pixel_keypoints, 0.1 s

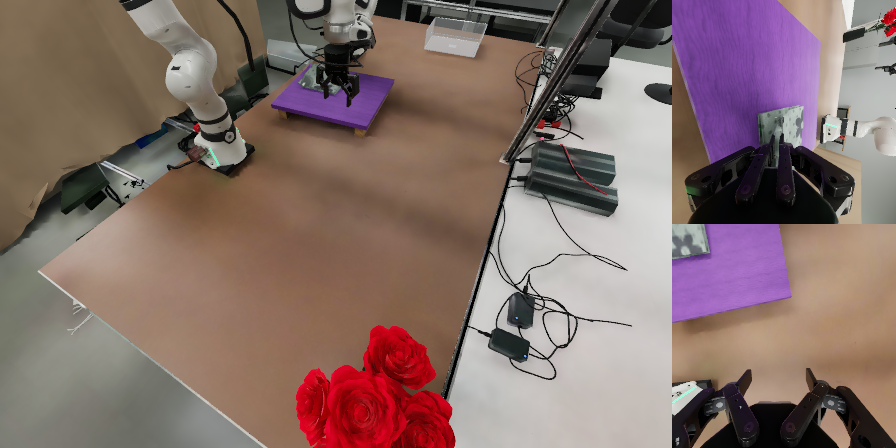R 5 -413 939, 2 58 81, 83 44 -34, 90. L 33 -765 1346, -38 92 10, -30 -1 -95, 12. Camera 779, -2 -58 -81

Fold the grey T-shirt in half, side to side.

R501263500488311500515326500 L517233507506262490510274514
